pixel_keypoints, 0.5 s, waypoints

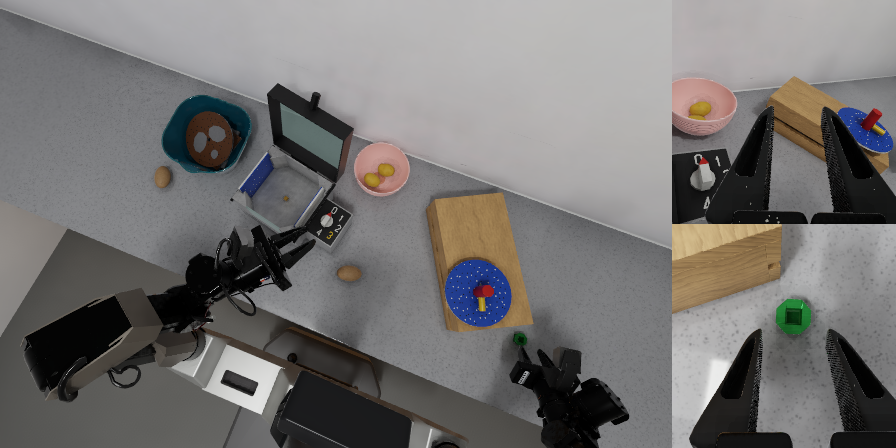R 453 298 784, 15 -43 89, 97 22 -6, 42. L -56 25 630, 87 -49 8, 45 71 -54, 31. Camera 907, 0 -24 -97

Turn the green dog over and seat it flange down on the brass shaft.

R703739570670672561699684560 L414569500477538497465504502
